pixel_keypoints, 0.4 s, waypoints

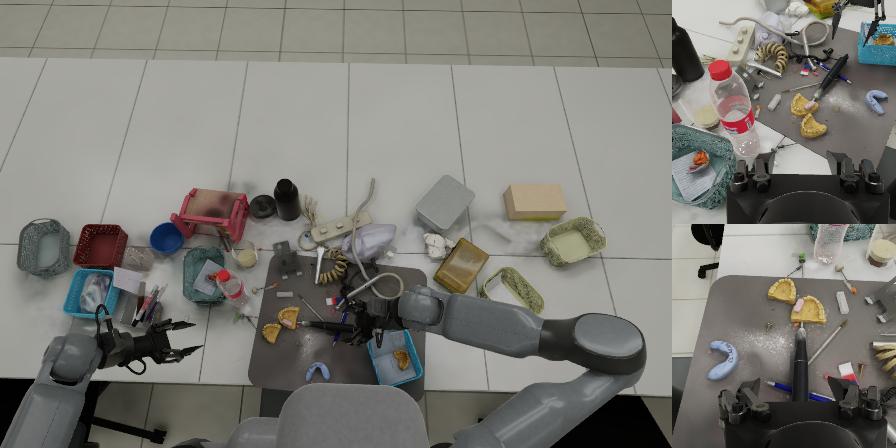R 21 279 1190, -54 33 78, 5 -91 42, 78. L -355 283 1100, 63 2 77, 44 81 -39, 59. Camera 1303, 0 -43 -90

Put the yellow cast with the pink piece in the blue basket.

R495629534467661532475606533 L315680500367690499356644501
